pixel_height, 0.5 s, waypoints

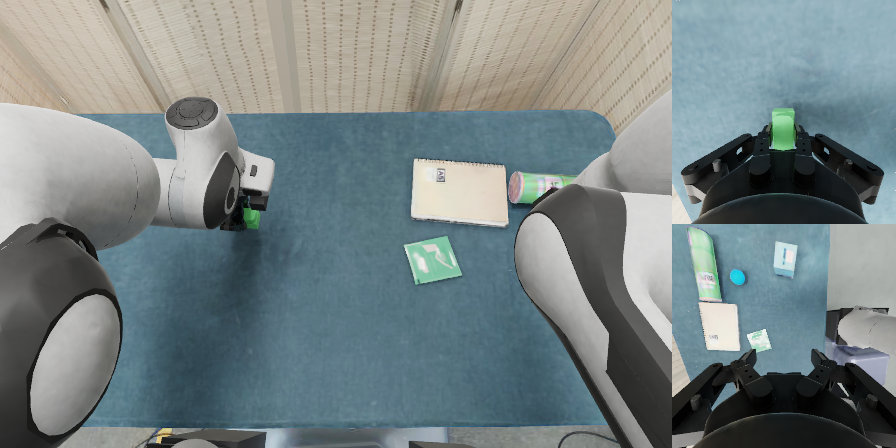R 267 543 174, -1 100 -3, -6 -3 -100, 85. L -197 781 361, 0 100 -1, -10 -1 -99, 30. Camera 850, 0 92 40, 100 0 0

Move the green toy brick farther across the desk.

L250220038500499500470
